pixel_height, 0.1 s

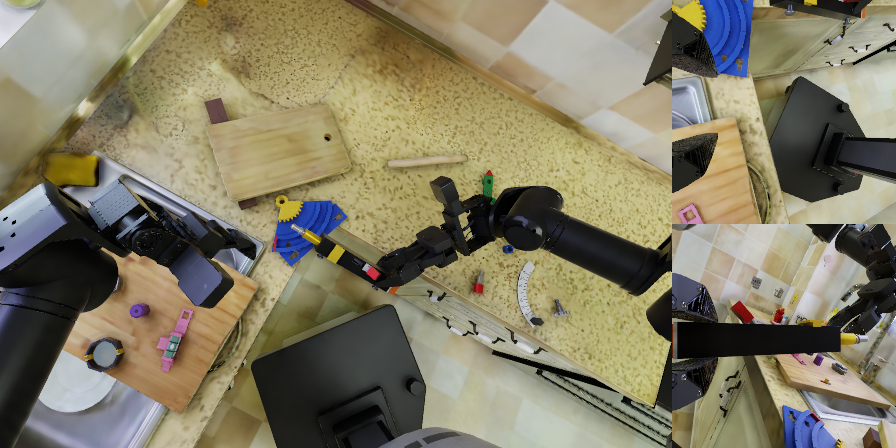R 186 689 27, -87 17 -47, -9 87 48, 32. L -86 652 39, 41 89 -20, -66 13 -74, 55. Camera 799, 14 97 19, 99 -14 0

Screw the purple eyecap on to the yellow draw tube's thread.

R380278112502498500468 L234272145501499502501
